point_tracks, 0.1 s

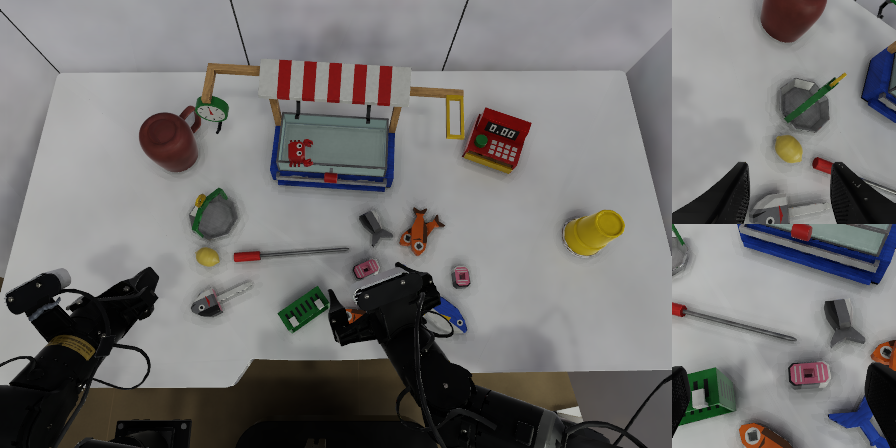R 45 87 622, -32 -45 83, 92 -34 17, 99. L -275 82 590, 9 -45 89, 86 -41 -30, 44. Camera 757, 0 -31 -95
0: (405.5, 340.1, 0.521)
1: (329.2, 299.7, 0.611)
2: (404.5, 269.4, 0.632)
10: (81.0, 345.4, 0.483)
11: (152.3, 275.0, 0.580)
12: (118.4, 292.3, 0.599)

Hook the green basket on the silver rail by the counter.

0: (386.6, 352.5, 0.531)
1: (311.9, 317.3, 0.620)
2: (384.0, 280.5, 0.643)
10: (80.9, 345.2, 0.483)
11: (152.4, 274.8, 0.580)
12: (118.1, 292.3, 0.599)
